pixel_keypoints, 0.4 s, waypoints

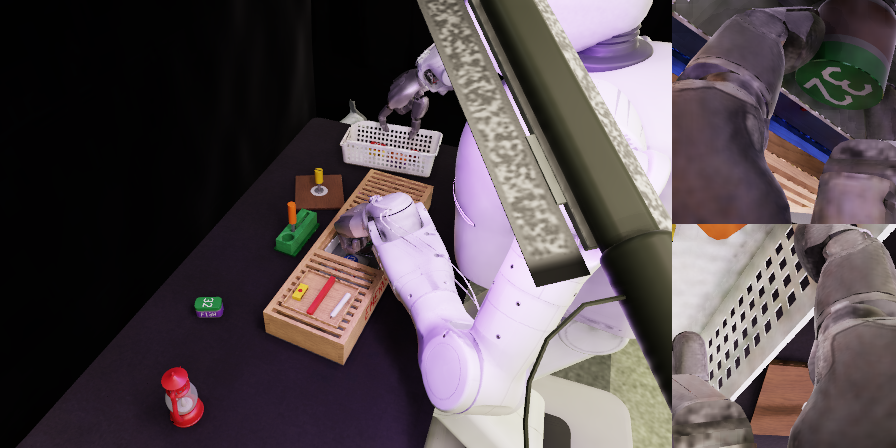R 175 -254 1338, 6 68 73, 87 32 -36, 59, tips -56 -60 202, -53 -131 202, -26 -77 96, -5 -81 91, 14 -87 80. L 66 41 1118, 10 55 83, -89 -32 32, 29, tips -43 77 196, -43 117 196, -22 72 103, -2 75 100, 16 82 88. Camera 804, 1 -75 -66

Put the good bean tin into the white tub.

R566302500550354501580366499t500499500i500501500 L525485503523527501535533506t500499500i500499500l500500500
